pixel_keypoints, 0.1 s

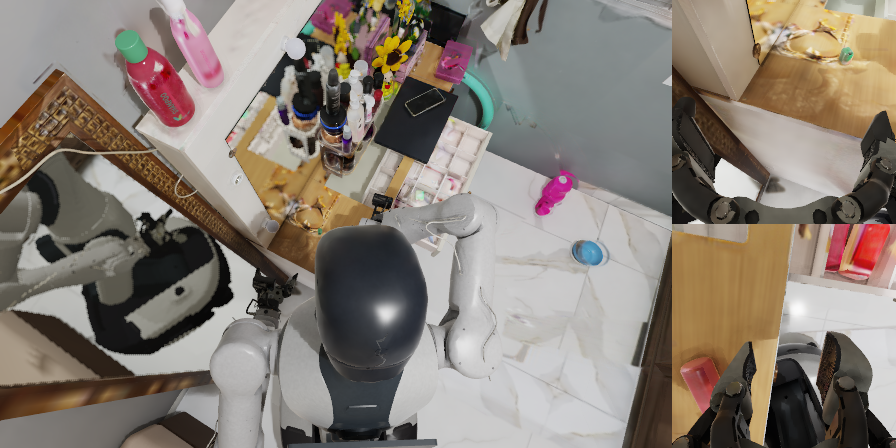R 165 16 1315, 20 -6 98, 95 26 -18, 54. L -200 161 1236, 12 -84 53, 99 11 -5, 121. Camera 1449, -1 -30 -95

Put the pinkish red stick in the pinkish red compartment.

R535516496529509496545515499
